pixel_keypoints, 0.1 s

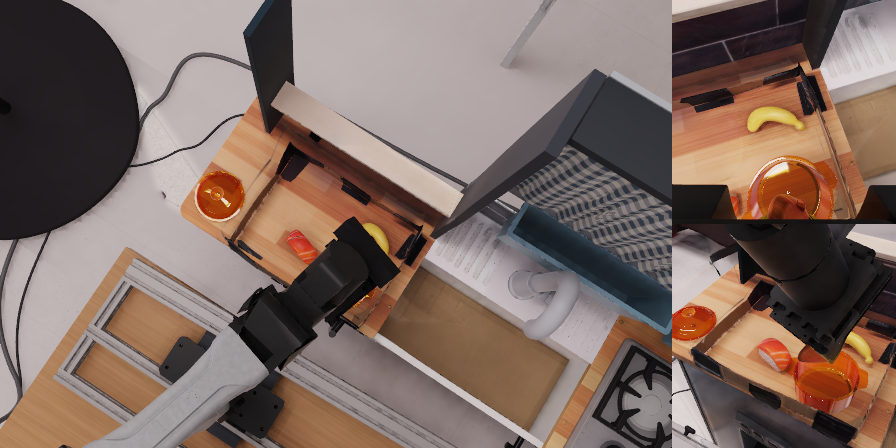R 0 89 861, 42 -23 88, 64 76 -11, 28. Camera 953, 1 -15 -99

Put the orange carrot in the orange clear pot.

R463630518491572516508602517
